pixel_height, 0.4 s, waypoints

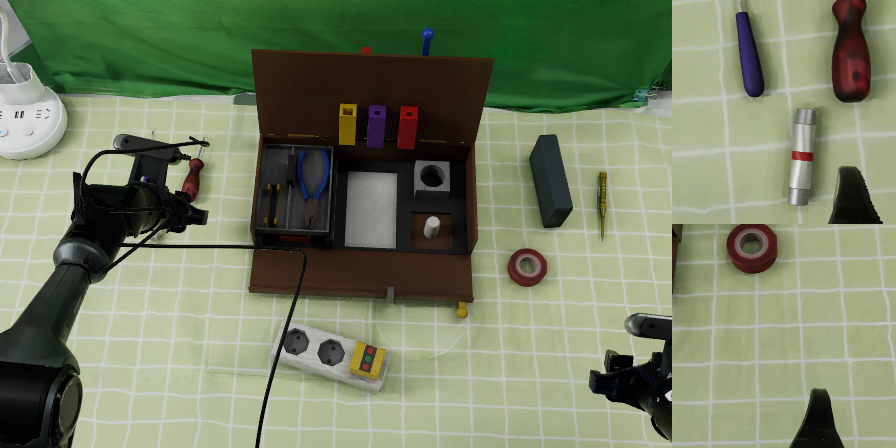R 354 852 213, 3 82 57, 100 1 -6, 47. L -237 931 457, 8 89 45, 98 1 -20, 36. Camera 1027, 0 91 42, 100 0 0

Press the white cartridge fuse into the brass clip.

R634362174499500500501 L152211081498501499501
